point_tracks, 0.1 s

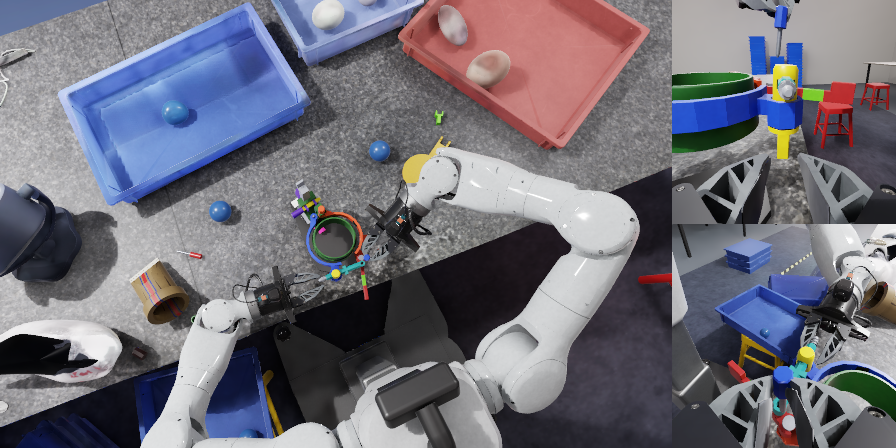R 80 70 1026, -58 71 40, -75 -66 9, 13. L -49 152 1128, 93 -30 22, 34 92 -21, 20. Camera 1257, 0 -24 -97
0: (402.5, 217.1, 0.978)
1: (375.4, 258.4, 1.025)
2: (364.8, 249.0, 1.028)
10: (272.7, 298.0, 1.101)
11: (319.8, 289.9, 1.124)
12: (314.7, 275.2, 1.132)

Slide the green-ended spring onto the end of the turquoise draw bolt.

0: (400.3, 219.1, 0.981)
1: (371.2, 258.9, 1.025)
2: (364.8, 253.3, 1.027)
10: (272.7, 298.1, 1.101)
11: (319.9, 290.0, 1.124)
12: (314.6, 275.2, 1.132)
